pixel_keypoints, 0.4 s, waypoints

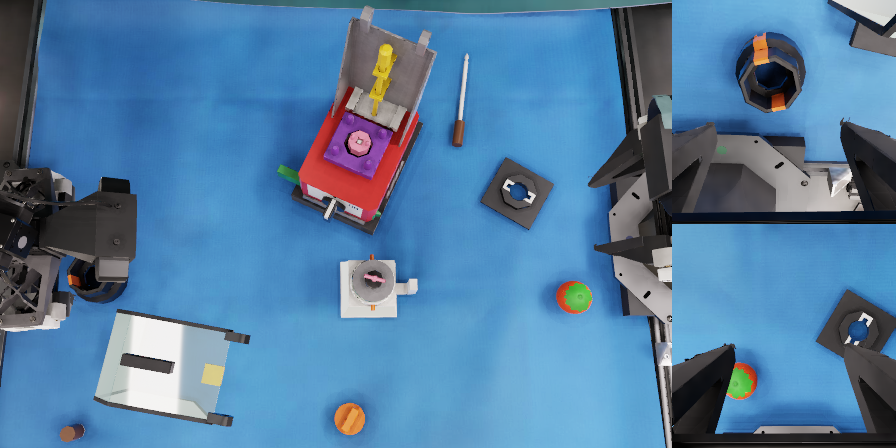R 264 -10 584, -51 19 84, 1 -97 22, 59. L -288 42 633, 0 23 97, 7 97 -23, 67. Camera 790, 1 -22 -97

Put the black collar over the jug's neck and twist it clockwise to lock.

R878441500769547499761425501 L185537601244622586230510582
